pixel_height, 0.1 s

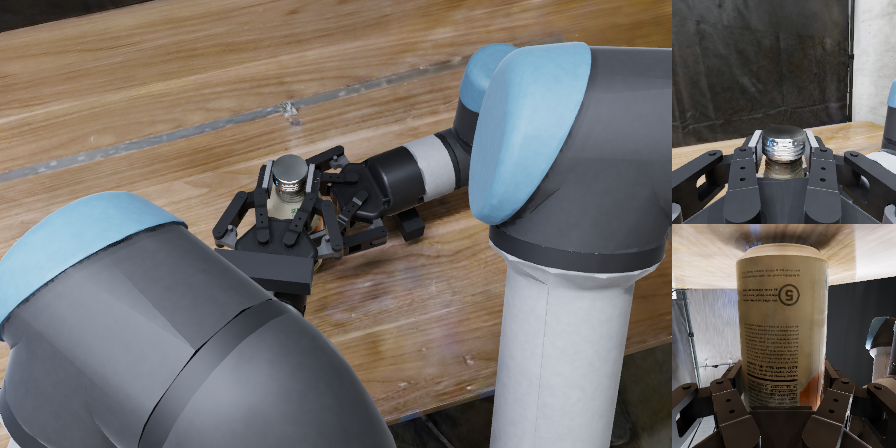R -49 816 478, -92 -1 -40, 40 -1 -92, 63. L -50 718 468, 12 0 99, 99 0 -12, 35. Camera 916, 0 87 50, 100 0 0

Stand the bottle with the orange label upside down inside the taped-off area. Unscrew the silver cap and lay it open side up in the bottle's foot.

R295218099500500500460 L269197206500513499465
